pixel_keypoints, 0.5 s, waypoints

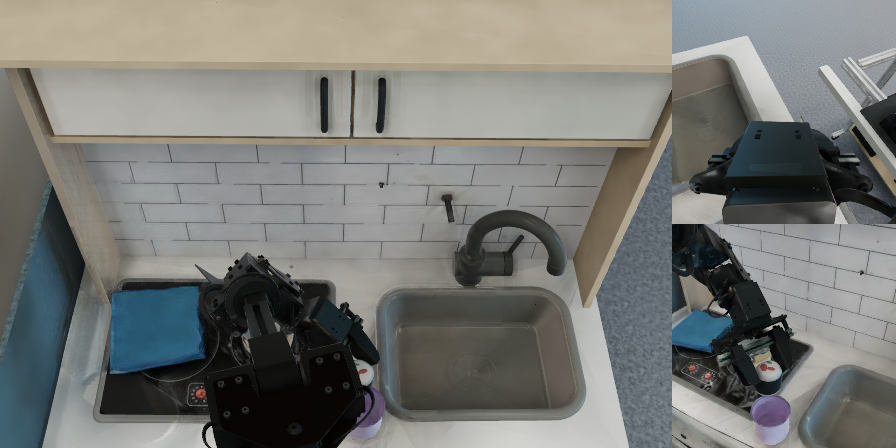R 24 154 853, 70 65 30, -42 71 -57, 33. Camera 945, 0 -61 -79

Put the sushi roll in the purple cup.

R438628512526721499519745521
